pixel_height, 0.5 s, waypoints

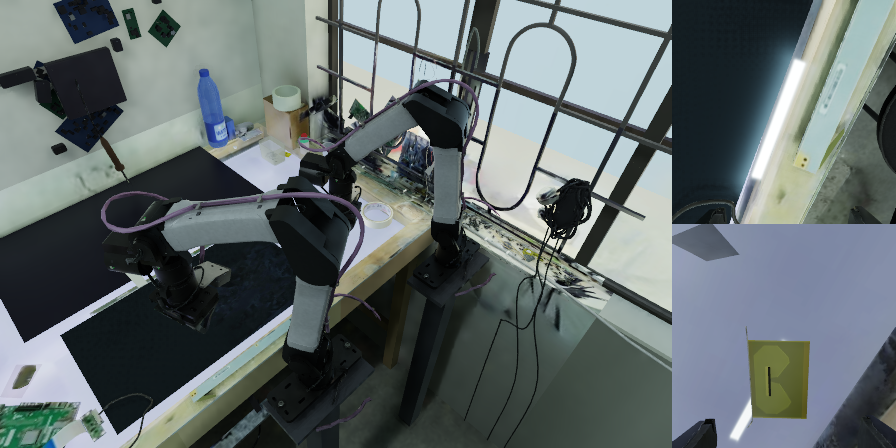R 8 811 836, -4 100 1, 95 4 -31, 48. L -261 699 471, 1 100 -1, 90 -1 -43, 39. Camera 856, 0 69 73, 100 0 0

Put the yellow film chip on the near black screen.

R335240009499500496499 L194323156500500500501
